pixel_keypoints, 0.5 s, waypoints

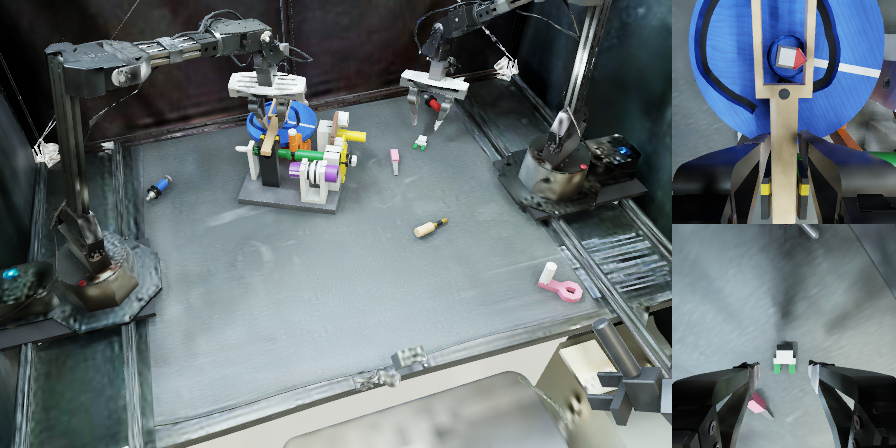R 212 -238 1314, -10 82 57, 92 28 -25, 42. L -133 -210 1175, 4 58 81, 99 8 -11, 20. Camera 864, 0 -67 -74

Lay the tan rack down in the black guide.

R599277500576345500602355500 L429287503442354504432353502
